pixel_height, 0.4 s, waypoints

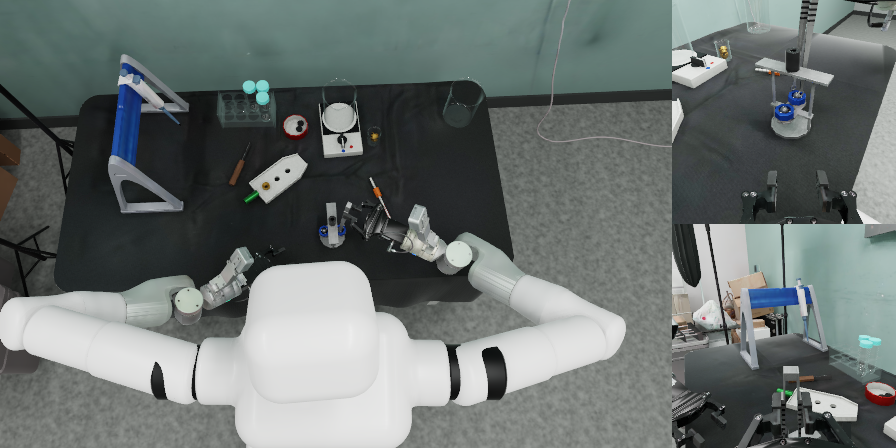R 37 1037 406, -91 -8 41, 41 0 91, 18. L -129 1167 331, 78 34 53, 56 0 -83, 37. Camera 1229, 0 94 34, 100 0 0

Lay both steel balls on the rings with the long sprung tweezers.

R352212198500501499498 L285259064500503499501
